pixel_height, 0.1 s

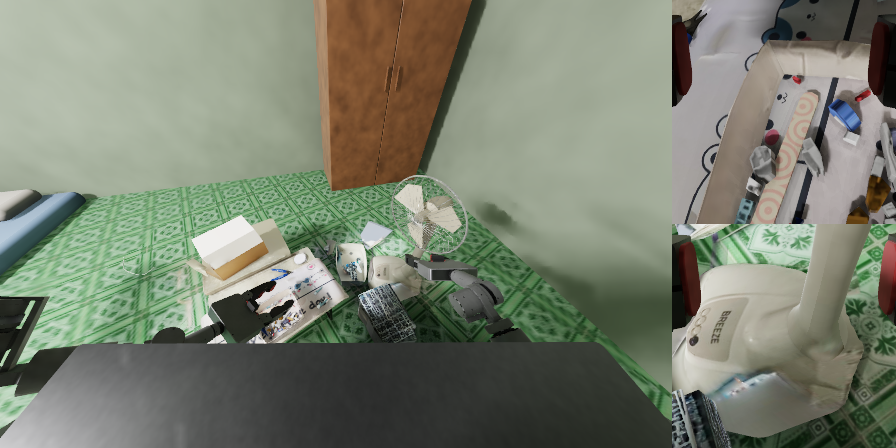R 421 800 559, 2 68 73, 100 -2 -2, 106. L -270 862 398, 46 59 66, 72 20 -67, 106. Base. Camera 952, -1 70 71, 100 1 0

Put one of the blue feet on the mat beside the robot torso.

L282296089497494497500 B500500500
